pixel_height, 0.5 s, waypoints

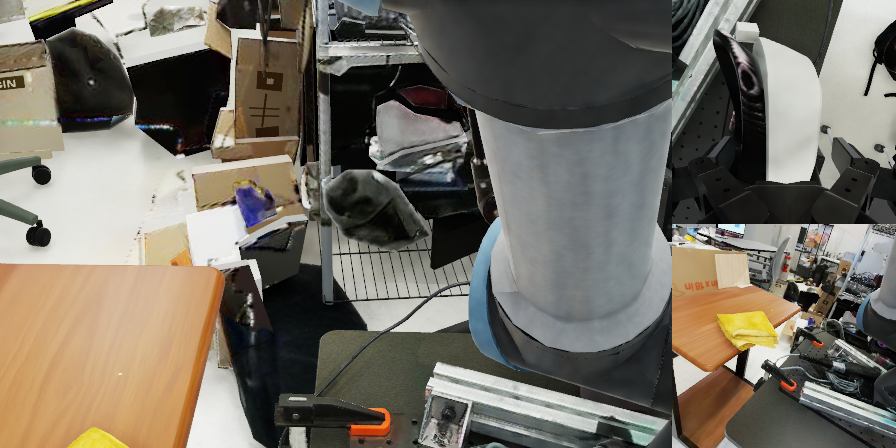R 275 431 679, 0 100 0, -20 0 98, 85. Camera 548, 0 52 85, 100 0 0

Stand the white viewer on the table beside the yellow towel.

R614275074500500500500
